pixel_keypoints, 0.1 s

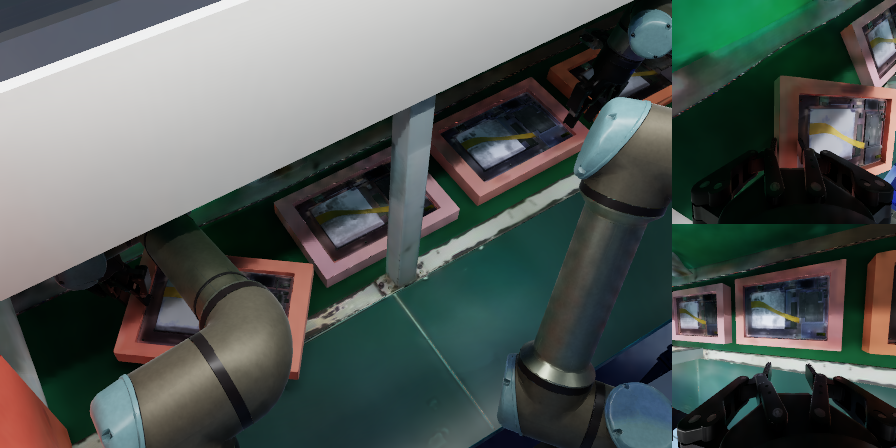R 501 -215 1494, -27 67 69, 81 -24 54, 57. L -364 137 1328, 30 57 77, 95 -9 -31, 36. Camera 1275, 0 -56 -83

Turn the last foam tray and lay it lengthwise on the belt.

R773273500729348499755339501 L258575496300618505291622495
